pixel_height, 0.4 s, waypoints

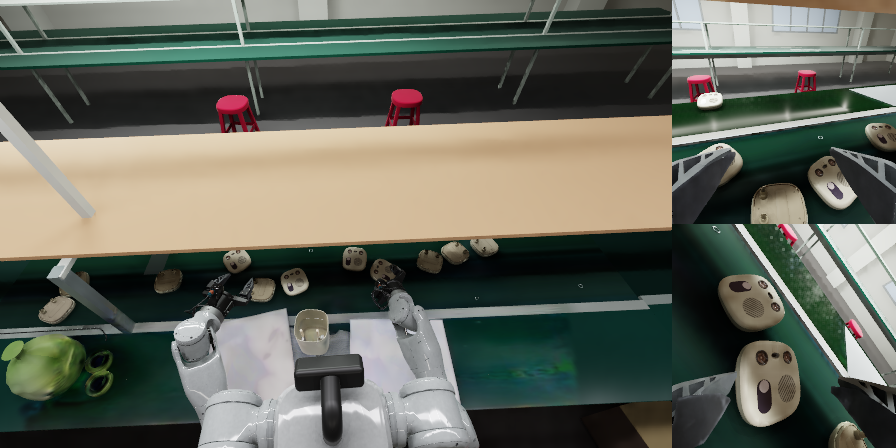R 175 1036 633, -15 46 87, 59 -67 46, 79. L -345 903 545, 23 29 93, 97 -2 -23, 79. Camera 1142, -1 75 66, 100 2 0

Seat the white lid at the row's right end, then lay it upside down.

R384277099499496488500
